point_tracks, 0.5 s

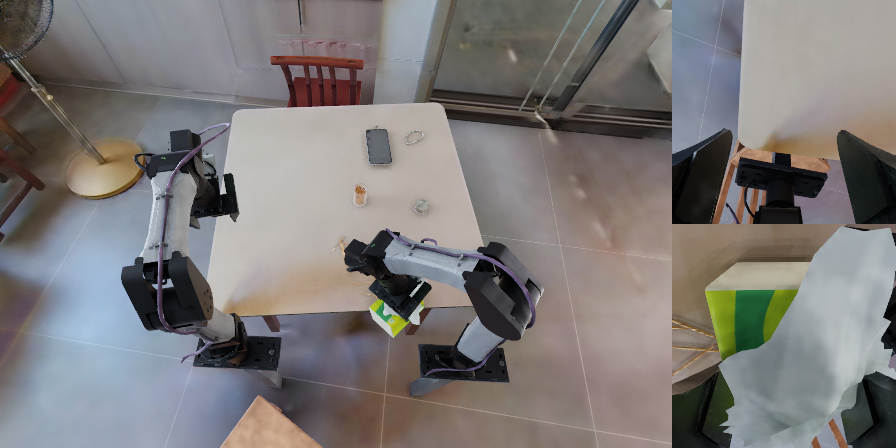R 154 211 893, 39 48 79, 63 48 -61, 69. L -299 -11 873, -6 24 97, 98 -18 10, 86. Camera 920, -1 -51 -86
0: (383.1, 291.6, 0.799)
1: (384.0, 296.3, 0.920)
2: (409.9, 318.3, 0.866)
10: (200.1, 205.6, 0.757)
11: (237.0, 215.9, 0.878)
12: (193.9, 223.7, 0.867)

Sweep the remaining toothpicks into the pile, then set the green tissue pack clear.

0: (360.0, 267.9, 0.835)
1: (363.9, 272.4, 0.952)
2: (375.5, 285.4, 0.931)
10: (200.1, 205.7, 0.757)
11: (237.1, 216.0, 0.878)
12: (193.7, 223.8, 0.867)
